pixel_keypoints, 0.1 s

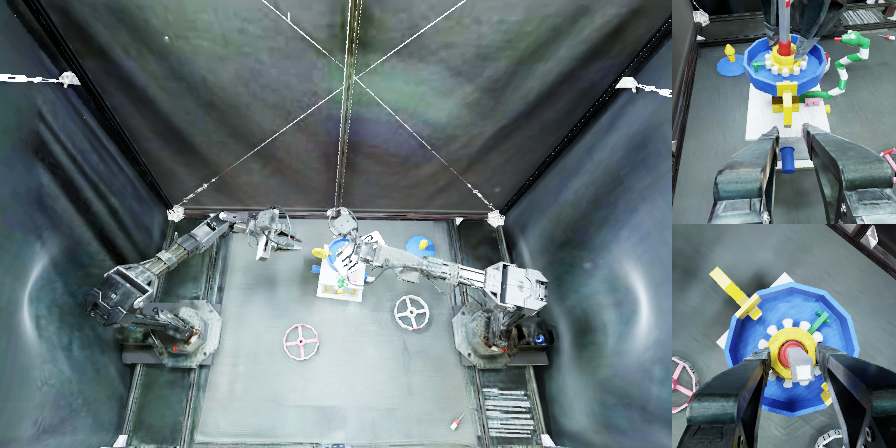R 30 84 1081, -35 4 94, 77 -56 31, 34. L -108 57 1076, 90 30 31, -12 87 -48, 17. Camera 1236, 3 -46 -89

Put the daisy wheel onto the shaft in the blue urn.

R528547504505551506515538502 L423511500462536502464523498
